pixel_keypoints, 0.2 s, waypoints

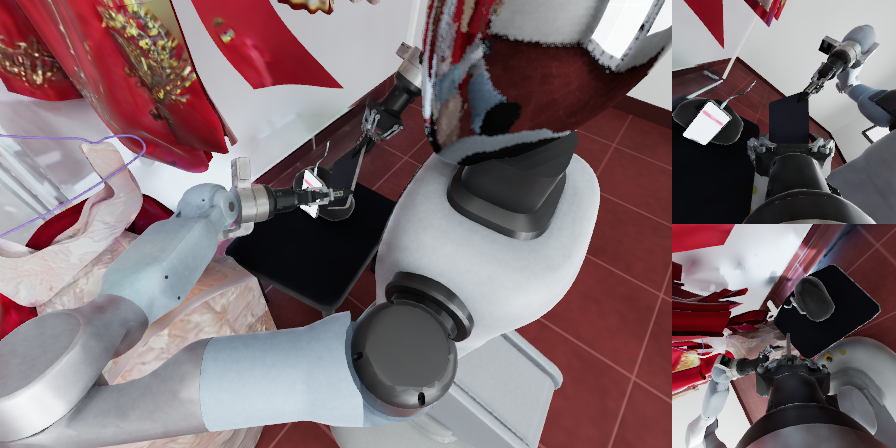R 46 -155 792, -56 70 45, 79 27 55, 9. L 9 -71 803, 82 -15 55, 56 2 -83, 93. Camera 1297, -1 -59 -81

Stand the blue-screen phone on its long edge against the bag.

R553331500517395504524400498 L457461499520451493490456504
